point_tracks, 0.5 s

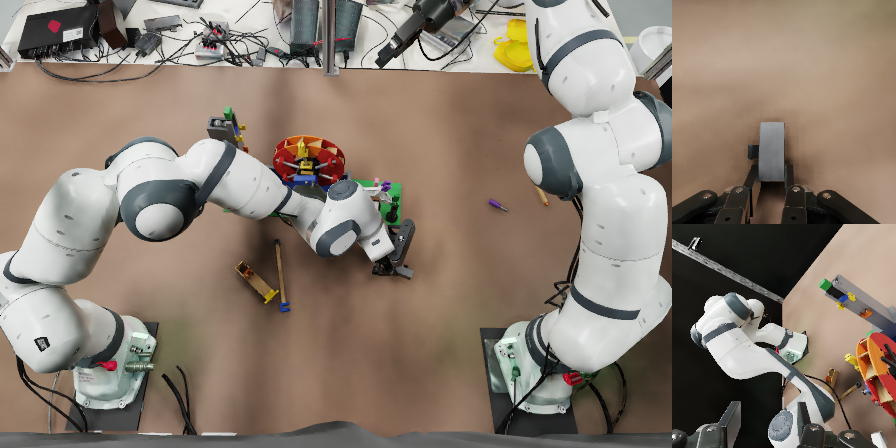R 99 -351 860, -74 67 7, 0 -11 99, 48. L 166 123 1141, 43 57 70, -40 82 -42, 24. Camera 1092, 2 -44 -90
0: (425.8, 18.1, 0.852)
1: (384.8, 53.0, 0.827)
2: (381.0, 62.7, 0.894)
10: (379.9, 245.0, 1.057)
11: (392.5, 274.7, 1.132)
12: (397.9, 261.1, 1.150)

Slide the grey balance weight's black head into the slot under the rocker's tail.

0: (425.7, 18.2, 0.852)
1: (384.8, 53.1, 0.827)
2: (381.0, 62.7, 0.894)
10: (380.1, 245.3, 1.057)
11: (394.5, 271.0, 1.137)
12: (397.0, 264.8, 1.145)
